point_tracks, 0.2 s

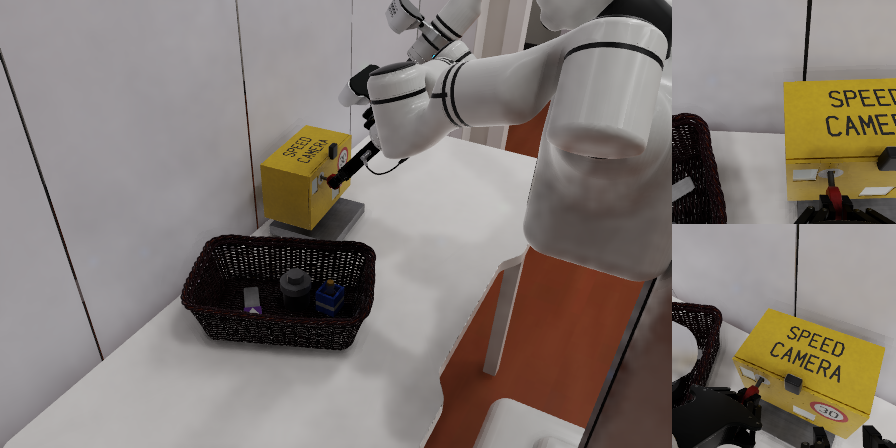R 67 -203 1144, -60 66 46, -2 -59 81, 35. L 2 -81 1109, -55 46 70, 48 -51 72, 10. Camera 731, 0 -81 -58
0: (412.0, 69.8, 1.089)
1: (371.9, 124.7, 1.122)
2: (369.9, 111.9, 1.166)
10: (375.8, 145.0, 1.025)
11: (340.8, 176.9, 1.119)
12: (333.1, 184.1, 1.098)

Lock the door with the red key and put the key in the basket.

0: (412.0, 69.8, 1.089)
1: (371.9, 124.8, 1.122)
2: (369.9, 111.9, 1.167)
10: (378.0, 145.5, 1.024)
11: (341.6, 178.3, 1.115)
12: (336.4, 183.2, 1.101)
